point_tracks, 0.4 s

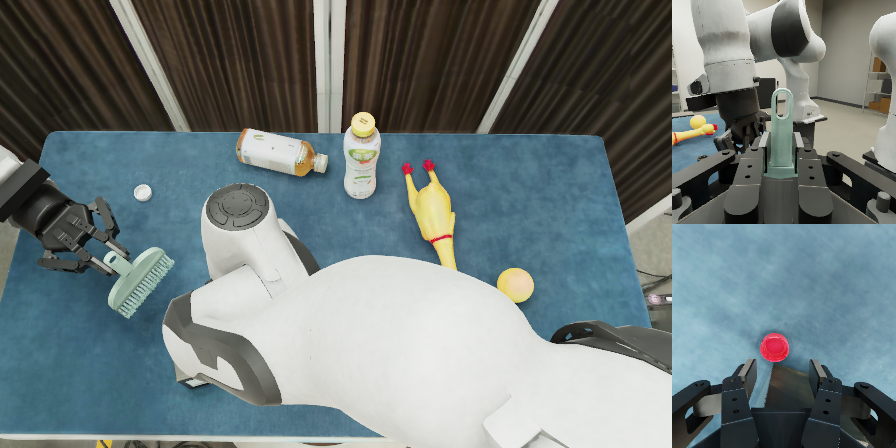R -152 138 821, -14 48 86, 59 74 -32, 47. L -329 51 723, 83 52 -18, -55 77 -32, 20. Camera 873, 0 -38 -92
0: (242.8, 279.2, 0.718)
1: (234.2, 291.2, 0.832)
2: (255.6, 323.3, 0.810)
10: (51.8, 216.7, 0.745)
11: (102.0, 269.9, 0.716)
12: (120.9, 248.4, 0.729)

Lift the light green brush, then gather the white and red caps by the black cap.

0: (241.5, 279.9, 0.740)
1: (232.8, 291.8, 0.854)
2: (254.9, 322.1, 0.833)
10: (51.8, 216.7, 0.745)
11: (106.7, 264.5, 0.720)
12: (116.2, 253.6, 0.726)
